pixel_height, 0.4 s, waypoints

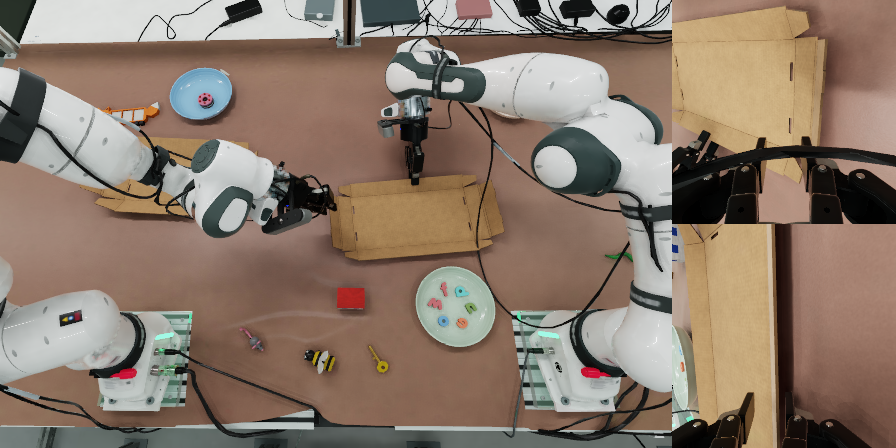R 205 911 450, 7 66 -75, -3 75 66, 30. L -38 822 327, 59 81 2, -80 59 -8, 30. Camera 938, -2 94 33, 100 2 0

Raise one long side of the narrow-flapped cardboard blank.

R414182026501500503501 L321208131502500505501
